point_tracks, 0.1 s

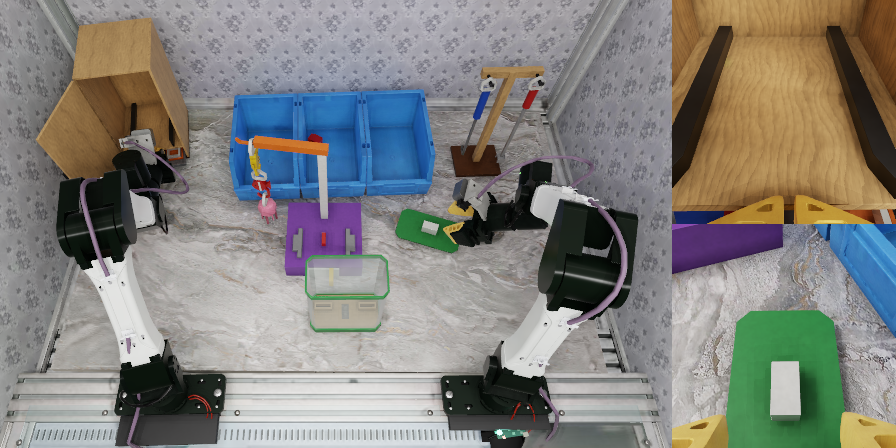R 246 -8 998, -77 5 63, 32 -83 46, 46. L -436 -172 1118, -16 -67 72, 99 -14 8, 3. Camera 943, 0 -49 -87
0: (507.3, 216.8, 0.922)
1: (447.7, 233.2, 0.983)
2: (454.1, 207.9, 1.013)
10: (147.1, 182.7, 1.031)
11: (158.8, 151.7, 1.119)
12: (149.1, 152.9, 1.117)

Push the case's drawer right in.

0: (507.3, 216.8, 0.921)
1: (447.7, 233.0, 0.983)
2: (454.0, 208.1, 1.012)
10: (148.2, 184.2, 1.036)
11: (159.1, 154.0, 1.125)
12: (149.7, 155.3, 1.123)
